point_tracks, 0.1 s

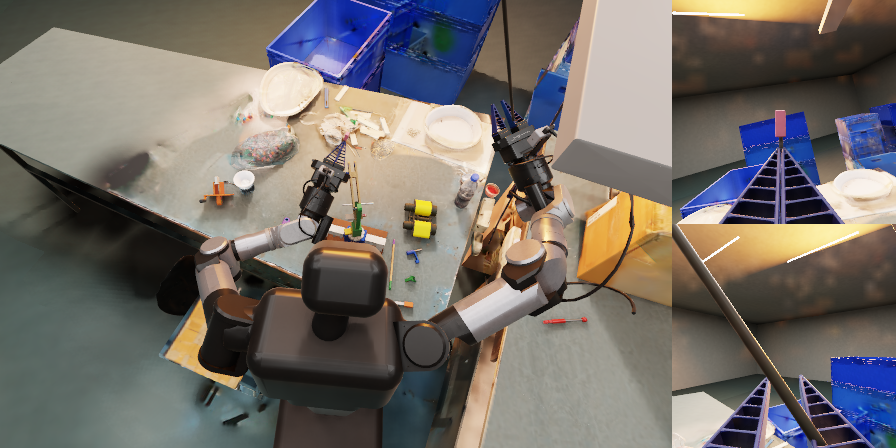R 429 -312 953, -41 -91 -5, 88 -41 22, 30. L 23 -241 1097, 42 -91 -2, 91 42 0, 3. Camera 1221, 1 -49 -87
0: (516.5, 147.5, 0.959)
1: (491.4, 108.7, 0.948)
2: (506.3, 102.2, 0.958)
10: (326.8, 180.3, 1.100)
11: (347.0, 145.9, 1.097)
12: (340.0, 142.7, 1.097)

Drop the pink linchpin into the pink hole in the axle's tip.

0: (504.8, 146.1, 0.969)
1: (476.6, 110.2, 0.959)
2: (490.9, 102.6, 0.972)
10: (326.9, 180.3, 1.099)
11: (346.5, 145.7, 1.097)
12: (340.5, 142.9, 1.097)
